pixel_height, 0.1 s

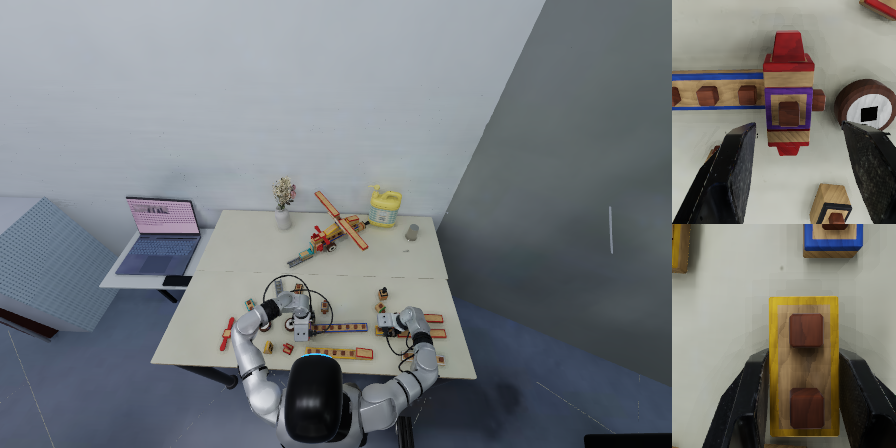R 184 1046 330, -49 87 -3, -5 1 100, 31. L -124 987 338, 0 100 -1, -100 0 -2, 50. Camera 1066, 0 76 65, 100 1 0

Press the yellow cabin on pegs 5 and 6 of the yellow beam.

R384328048500501502469 L305323079500500500498
